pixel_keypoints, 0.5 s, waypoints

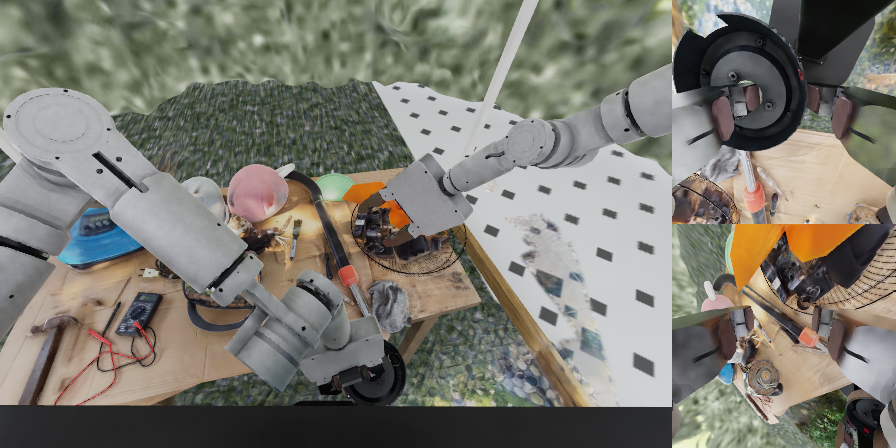R 116 1 818, -36 27 89, 59 81 0, 101. L 42 381 707, 15 66 74, -96 28 -5, 62. Base. Head 0 50. Camera 1522, 0 -64 -76

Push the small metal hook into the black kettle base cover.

R530501596507491595523538584 L517742538509766535537754530 B500500500 E500500
